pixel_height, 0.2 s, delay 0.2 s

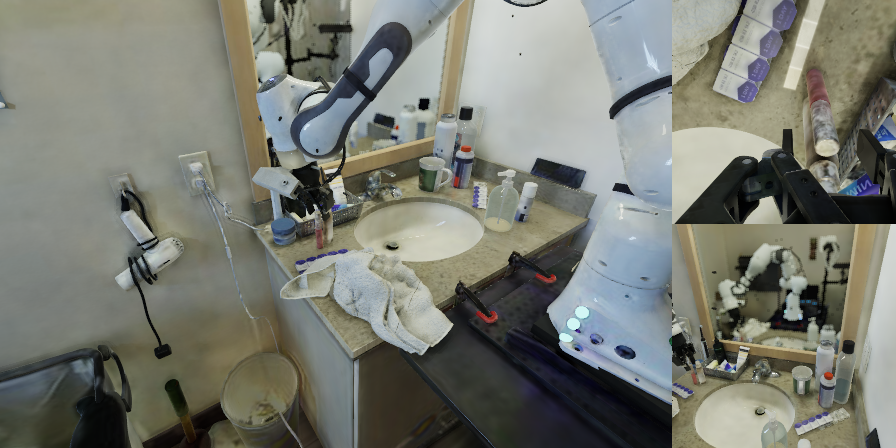R -57 422 748, 21 96 19, -73 3 68, 50. Camera 523, -1 52 85, 100 3 0

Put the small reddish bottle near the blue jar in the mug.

R318214099500499503499
